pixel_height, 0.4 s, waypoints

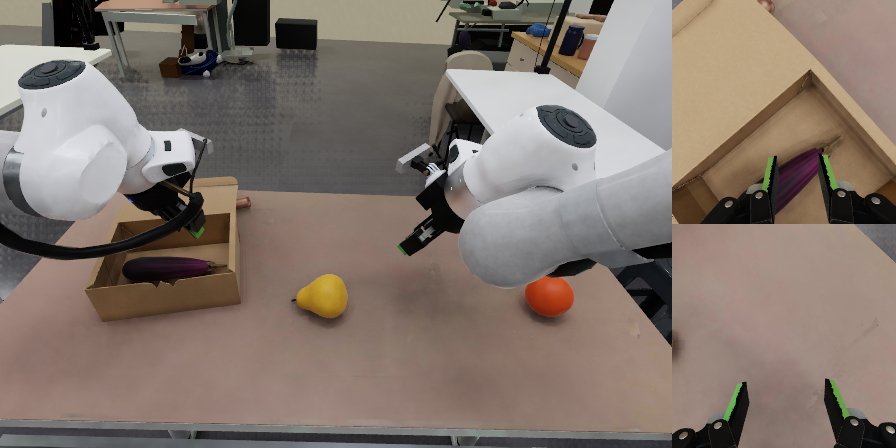R 168 446 530, -27 85 45, 70 -15 70, 72. L -263 448 543, 12 92 38, 90 5 -43, 41. Camera 559, 2 62 78, 100 -4 0

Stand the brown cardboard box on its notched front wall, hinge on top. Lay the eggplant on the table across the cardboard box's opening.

R329229128497474505500 L134220123461471502499
